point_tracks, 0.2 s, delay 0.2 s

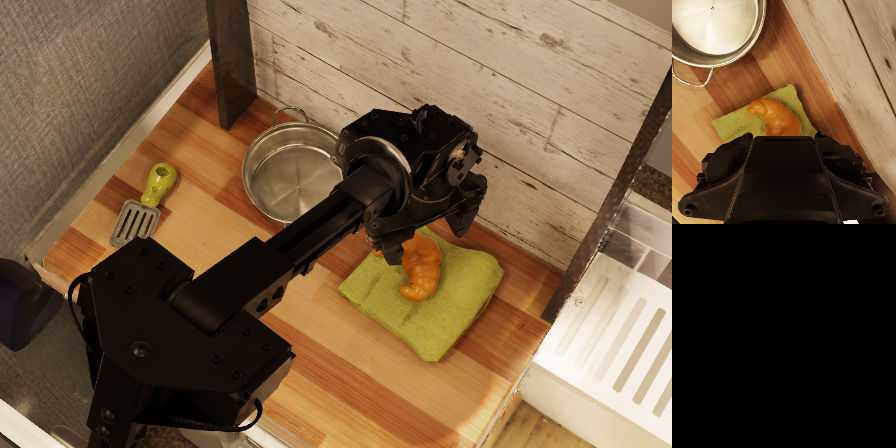R 70 5 879, 1 40 92, 90 -40 16, 48. Camera 863, 0 -42 -91
0: (432.8, 163.1, 0.769)
1: (384.4, 247.8, 0.873)
2: (460.1, 214.0, 0.884)

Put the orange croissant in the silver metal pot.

0: (433.6, 168.3, 0.773)
1: (384.9, 253.1, 0.877)
2: (460.1, 218.1, 0.889)
